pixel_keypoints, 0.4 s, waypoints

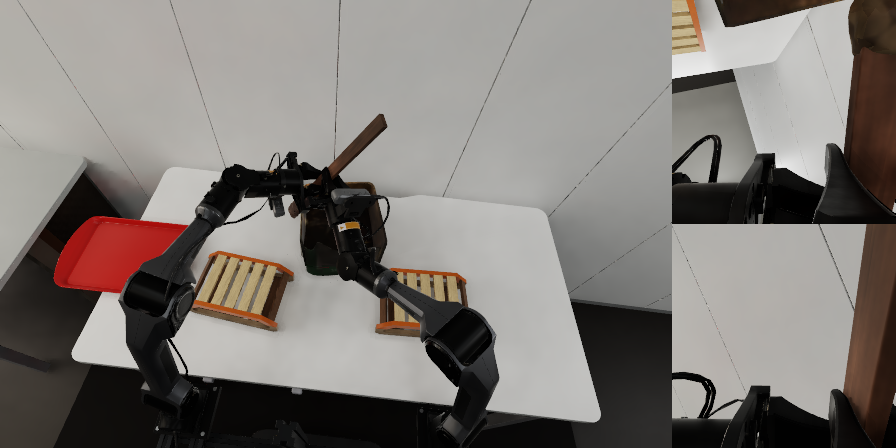R -16 -115 805, -24 -93 28, 84 -5 53, 10. L -28 -97 842, 83 -5 55, -24 -93 28, 27. Camera 1022, 3 -55 -83

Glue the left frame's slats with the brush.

R506497498489424501497424494 L431438485476421489482457484
